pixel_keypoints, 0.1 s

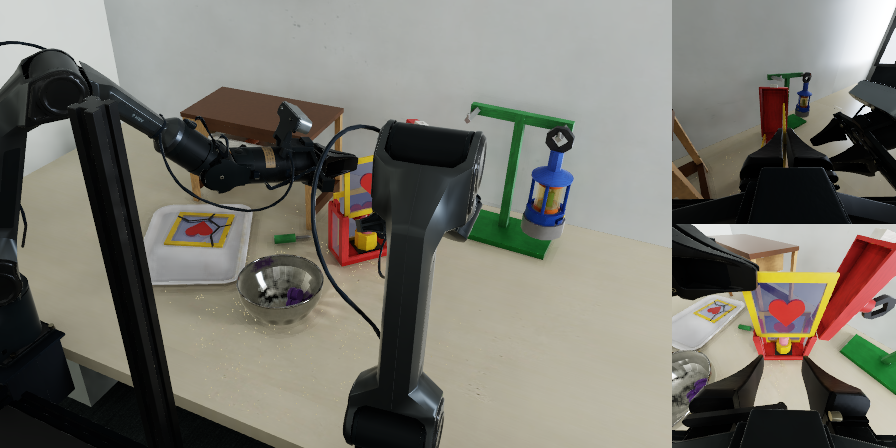R 89 -13 1067, -30 1 95, 94 -18 30, 49. L 21 -103 1074, 91 -7 41, 38 50 -78, 4. Camera 706, 0 -84 -54

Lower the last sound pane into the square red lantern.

R585485500534495499574483501 L444413502515415504511407500
